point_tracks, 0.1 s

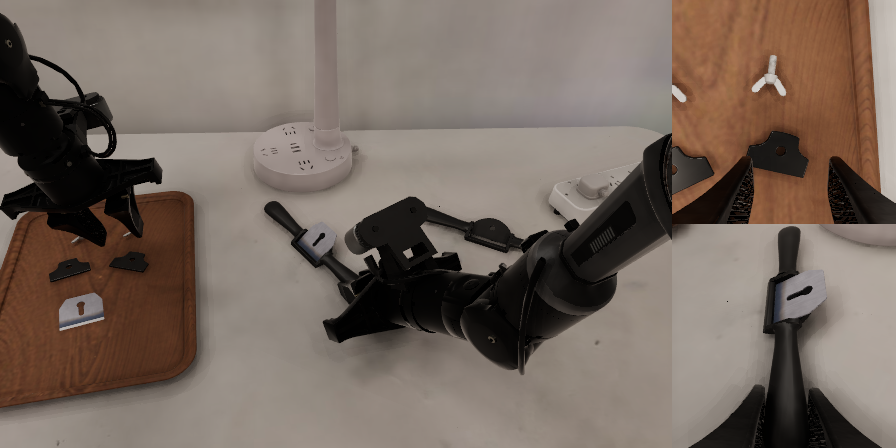R 25 68 633, -51 -1 86, 80 -38 46, 22. L -244 4 636, 21 58 78, 97 -22 -9, 37. Camera 468, 0 -77 -64
0: (428.3, 299.3, 0.529)
1: (343.6, 293.6, 0.623)
2: (373.0, 277.5, 0.642)
10: (52.8, 154.5, 0.542)
11: (141.2, 222.1, 0.633)
12: (92.9, 233.5, 0.638)

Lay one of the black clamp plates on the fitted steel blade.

0: (428.6, 299.9, 0.529)
1: (344.9, 293.2, 0.624)
2: (371.9, 278.3, 0.641)
10: (30.5, 153.4, 0.543)
11: (106.9, 226.6, 0.638)
12: (59.7, 238.8, 0.632)
